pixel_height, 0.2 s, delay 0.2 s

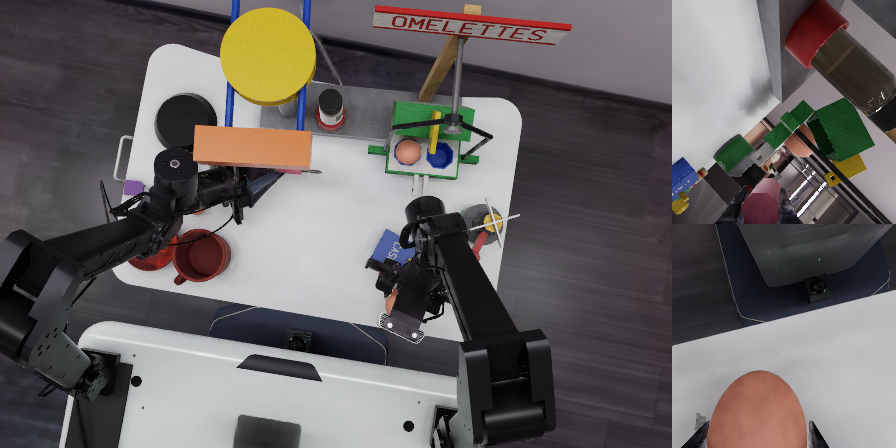R 108 949 -84, -23 87 -45, -91 -3 41, 42. L -103 896 138, 86 41 32, 7 -70 71, 15. Camera 999, 0 100 5, 100 0 0

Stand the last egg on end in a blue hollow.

R421258099565482480493 L278169103500500500485
